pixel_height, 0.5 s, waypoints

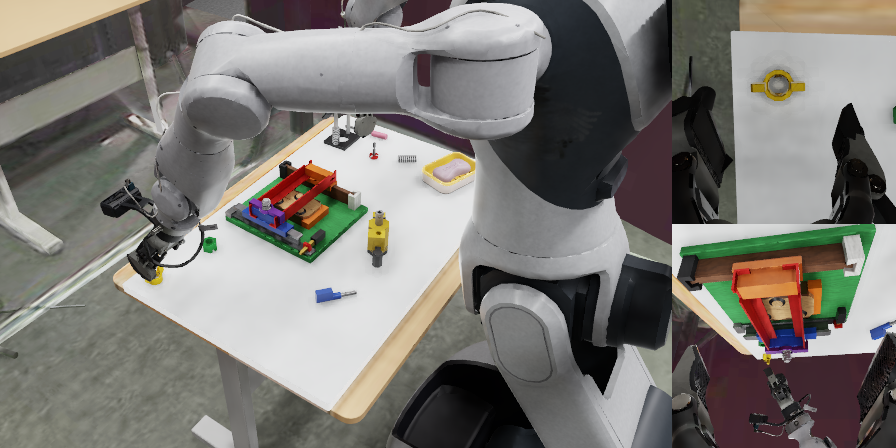R 18 718 1194, -25 93 -28, 73 -1 -68, 108. L -340 816 881, -43 87 26, 52 0 85, 74. Camera 883, 0 64 77, 100 0 0

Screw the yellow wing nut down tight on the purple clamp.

R344128165500500500501 L157268037500499500501
